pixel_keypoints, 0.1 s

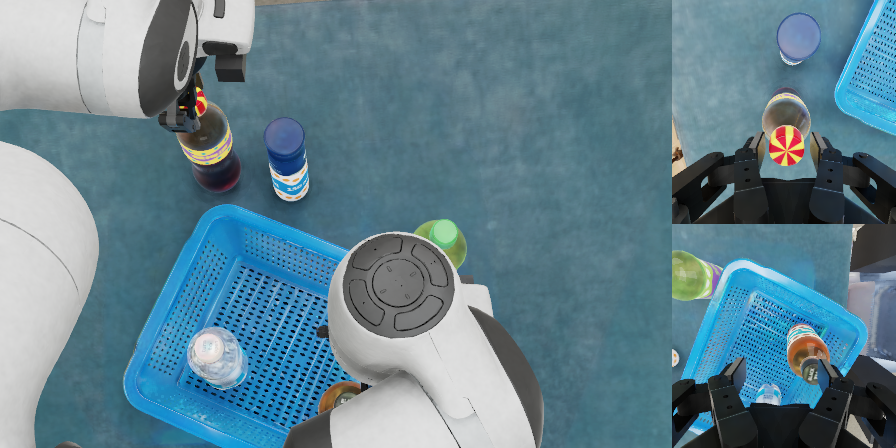R 38 134 827, 0 30 95, 4 95 -30, 64. L -162 -138 929, 1 31 95, -2 95 -31, 42. Camera 1081, 0 -30 -95

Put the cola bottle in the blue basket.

R561621501551597501556723501 L334228493353324501355298487
